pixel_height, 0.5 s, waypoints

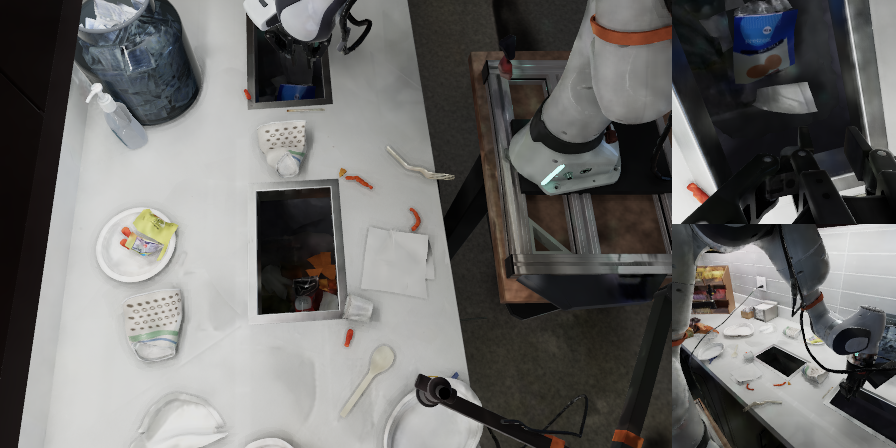R -73 854 705, 3 100 2, 98 -3 -19, 31. Camera 904, 0 93 36, 100 0 0

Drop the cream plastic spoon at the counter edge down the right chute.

R329083061505578506499
